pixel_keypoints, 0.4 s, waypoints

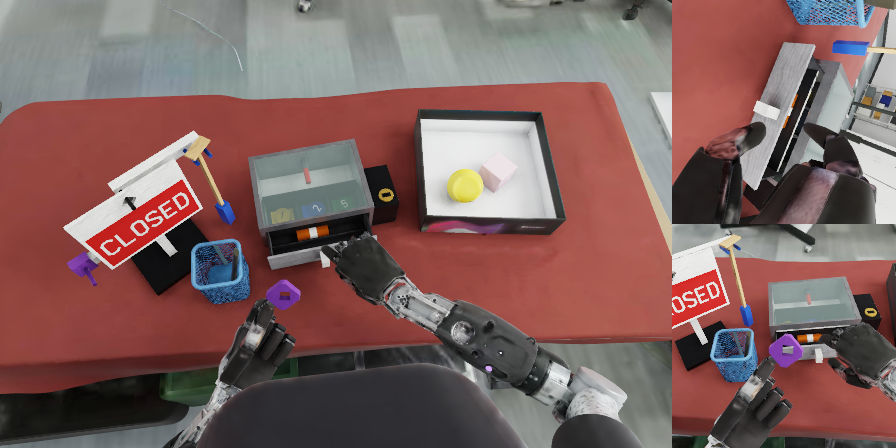R -5 60 739, -48 -24 84, -49 -73 -48, 37, tips 19 9 142, 21 71 146, 4 36 88, -12 31 84, -31 31 83. L -90 106 569, 29 -86 -41, 0 -43 90, 2, tips 14 30 138, 12 57 142, 15 37 84, 30 31 80, 47 27 75. Camera 766, -1 -46 -89

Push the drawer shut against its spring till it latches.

R545592555510554539487536518t500500500i500500500 L412720500432614497430627504t500500500
